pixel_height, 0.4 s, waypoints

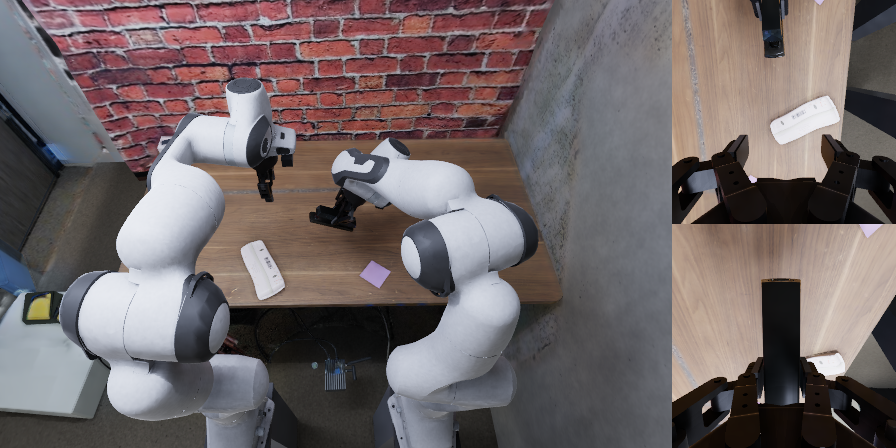R -12 1001 688, -51 86 -6, 10 -1 -99, 31. L -189 820 658, 0 100 1, 3 1 -100, 67. Camera 1188, -1 84 55, 100 1 0

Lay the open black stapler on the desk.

R320206219499506518469 L281180350499500501501
